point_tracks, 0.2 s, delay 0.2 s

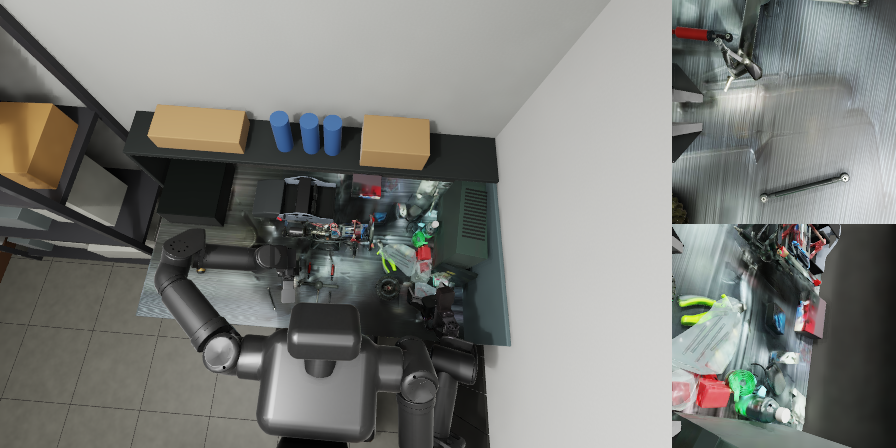R 304 210 1132, -17 -57 80, 98 -15 10, 107. L -185 194 1288, -11 29 95, -99 2 -12, 16. Camera 1357, 2 -32 -95
0: (437.3, 311.1, 1.036)
1: (405.4, 287.2, 1.126)
2: (439.9, 280.9, 1.139)
10: (288.7, 267.9, 1.174)
11: (285.1, 272.8, 1.286)
12: (294.3, 272.5, 1.290)

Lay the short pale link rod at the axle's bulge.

10: (263.1, 284.3, 1.147)
11: (263.8, 289.7, 1.259)
12: (272.8, 287.5, 1.263)
